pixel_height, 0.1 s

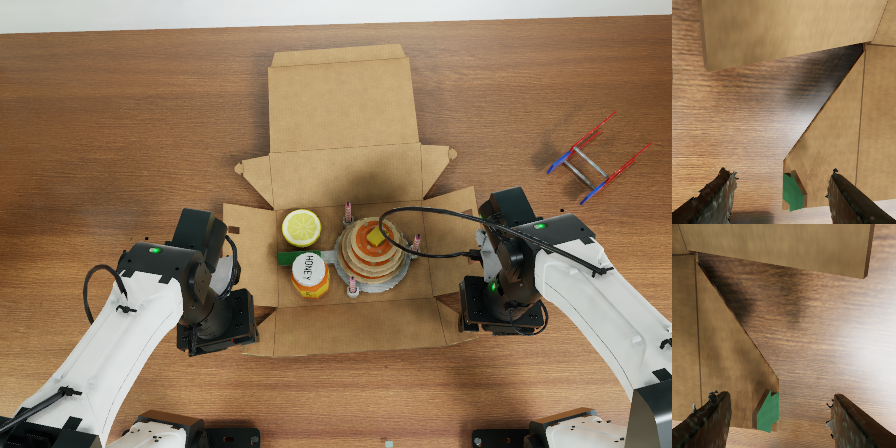R 180 811 158, -17 97 -17, 98 17 -4, 48. L -169 810 140, 21 97 -14, 97 -19 17, 48. Camera 867, -3 93 36, 100 3 0

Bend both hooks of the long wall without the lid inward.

R479328055500500501501 L239343054498501500501
